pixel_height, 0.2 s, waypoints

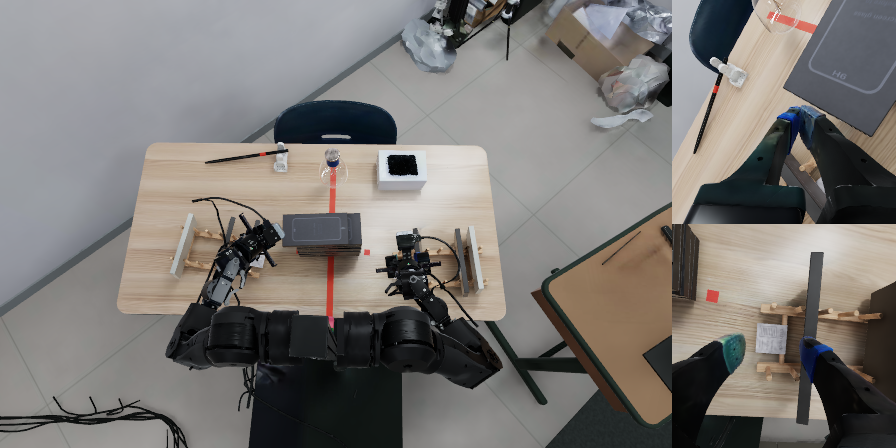R 184 1063 273, 8 84 54, 99 -14 8, 44. L -181 1039 355, 44 60 67, 51 45 -74, 0. Camera 1210, -1 94 33, 100 1 0

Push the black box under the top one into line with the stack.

R414254153501504500499 L276224176489499492500
